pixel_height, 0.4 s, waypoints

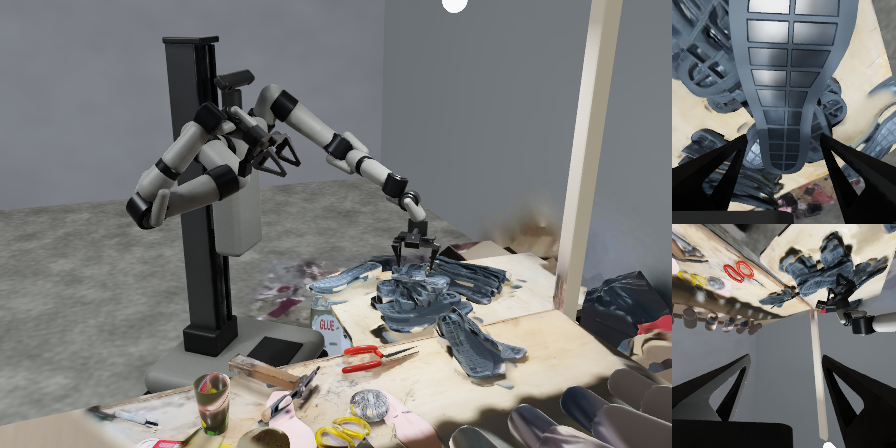R -118 410 1541, 75 62 -23, 32 -4 95, 89. L 229 738 1671, -5 99 -16, -97 0 26, 89. Camera 861, 0 34 94, 100 0 0

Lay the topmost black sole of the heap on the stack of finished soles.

R289167451500500500501 L415268116499500499500
